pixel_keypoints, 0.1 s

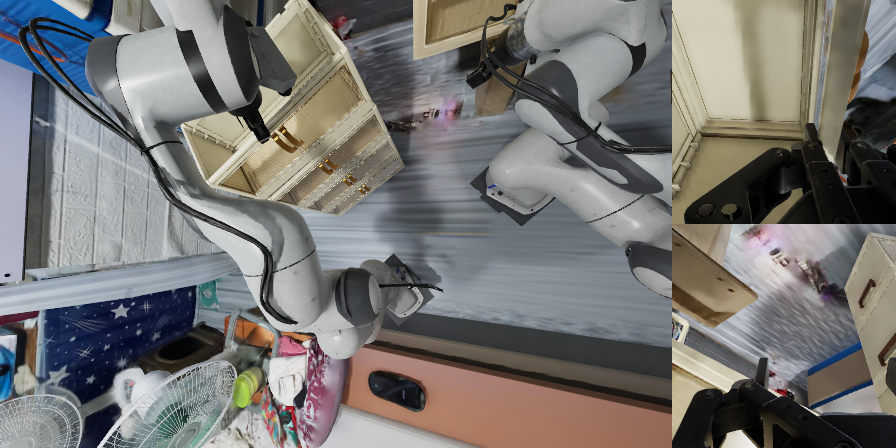R 372 -401 611, 6 -29 95, -66 71 26, 88. L -178 -212 583, 1 23 97, 51 84 -21, 15. Camera 1372, -39 -5 -92

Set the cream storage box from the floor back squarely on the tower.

L408313494430372498425363493
